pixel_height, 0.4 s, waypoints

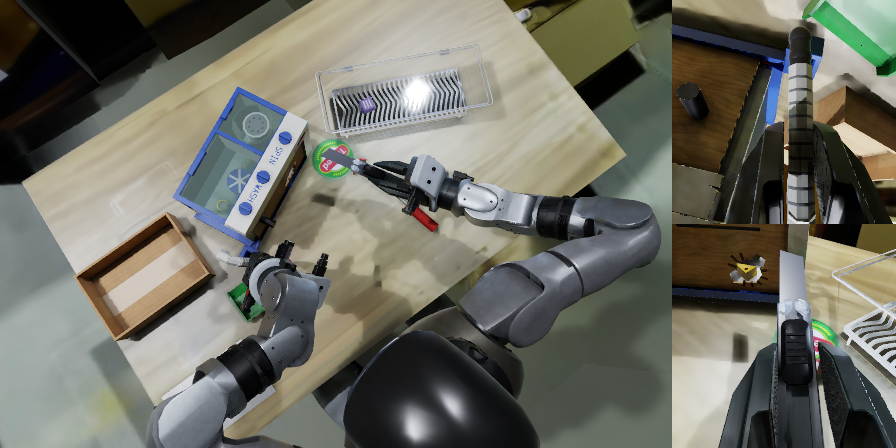R 66 750 202, -89 28 36, 37 -3 93, 21. L -122 733 56, -41 85 33, -35 19 -92, 13. Camera 835, 0 99 16, 100 0 0

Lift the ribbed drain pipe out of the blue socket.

R377174085500500500479 L283275096493487463487
